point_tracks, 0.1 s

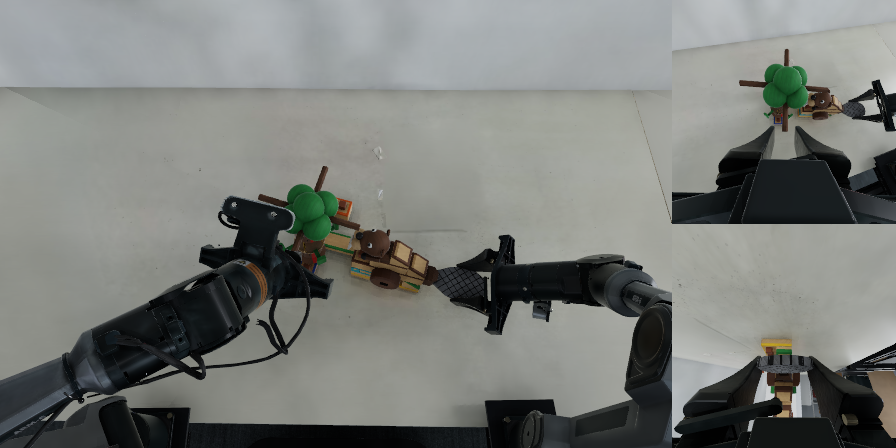R 217 104 810, -66 12 74, -28 87 -40, 56. L -69 44 634, 23 -16 96, 95 25 -18, 24. Camera 849, 0 -42 -91
0: (531.3, 282.6, 0.722)
1: (467.1, 264.5, 0.825)
2: (459.4, 305.6, 0.795)
10: (248.5, 281.3, 0.519)
11: (300.2, 261.3, 0.630)
12: (269.4, 252.6, 0.638)

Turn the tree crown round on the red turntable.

0: (529.9, 274.2, 0.699)
1: (467.5, 260.1, 0.807)
2: (459.9, 300.5, 0.778)
10: (253.7, 278.2, 0.531)
11: (303.9, 259.3, 0.642)
12: (273.3, 250.6, 0.651)
